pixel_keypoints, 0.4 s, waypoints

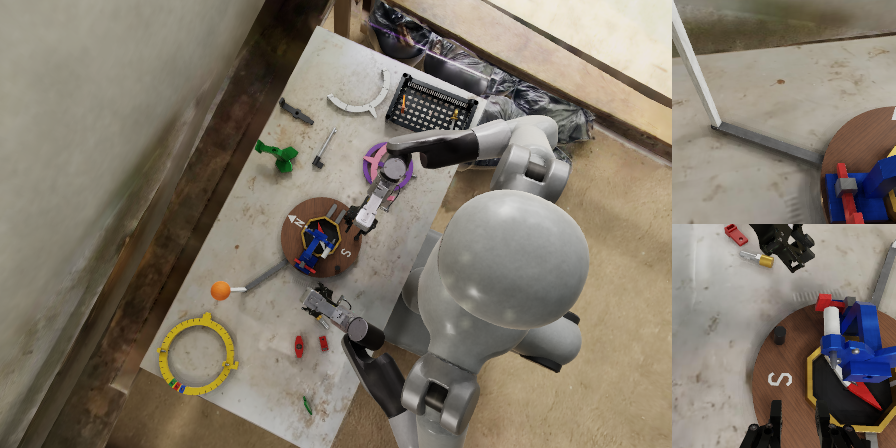R 52 19 1309, -42 69 60, -86 -52 0, 26. L -76 205 1331, -60 -28 74, 53 -84 11, 15. Camera 1434, 0 -13 -99

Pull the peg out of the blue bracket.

R530465461514513467503503464 L490658498469624500464636501
